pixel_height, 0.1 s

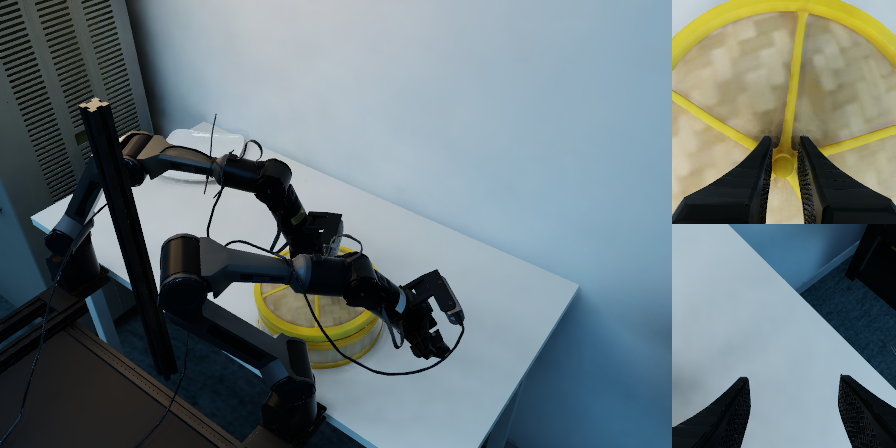R 171 814 689, 62 77 14, 23 -1 -97, 57. L -31 840 876, 37 93 -7, -19 0 -98, 16. Camera 978, 0 63 77, 100 0 0

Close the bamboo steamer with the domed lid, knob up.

R436337164500500500501 L321274129500499500484
